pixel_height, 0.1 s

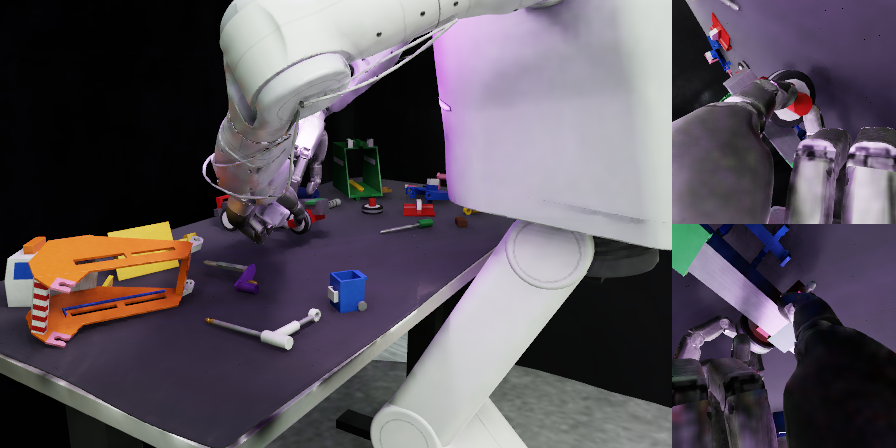R -67 246 1147, -10 99 7, 58 0 82, 37, tips -42 -71 201, -38 -116 199, -18 -75 99, 1 -78 91, 19 -87 80. L -77 291 1085, 62 64 45, -78 40 49, 14, tips -40 85 193, -39 106 194, -17 75 101, 3 76 93, 21 82 84. Camera 338, 0 26 97, 100 0 0

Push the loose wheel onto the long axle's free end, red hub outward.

R305183105501510501503t500500500i500500500 L293223047500500500486t500500500i500500500
